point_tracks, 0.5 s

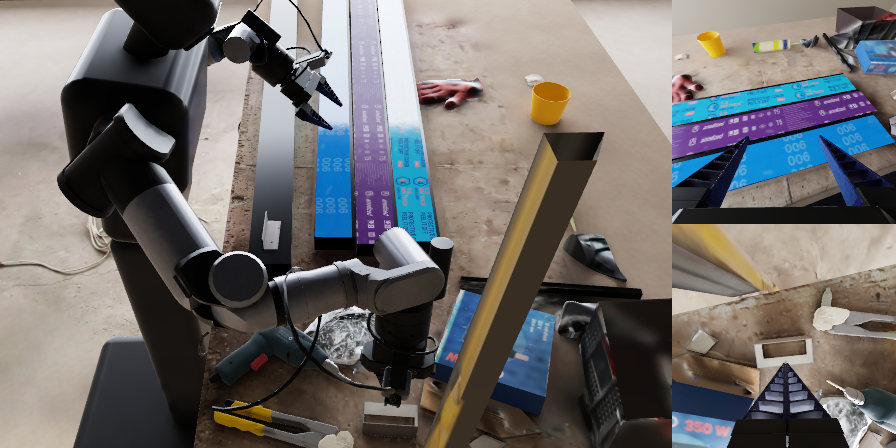R 96 304 1081, -5 89 46, -99 -11 11, 3. L -3 -271 1536, 79 55 27, -23 67 -71, 103. Camera 1044, 0 -72 -69
0: (397.5, 343.5, 1.026)
1: (397.5, 399.3, 1.080)
2: (384.7, 397.4, 1.083)
10: (295.7, 85.0, 1.505)
11: (328.7, 128.7, 1.493)
12: (340.4, 101.5, 1.580)

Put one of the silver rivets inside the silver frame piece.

0: (400.4, 366.1, 1.053)
1: (399.6, 420.3, 1.105)
2: (388.4, 418.6, 1.108)
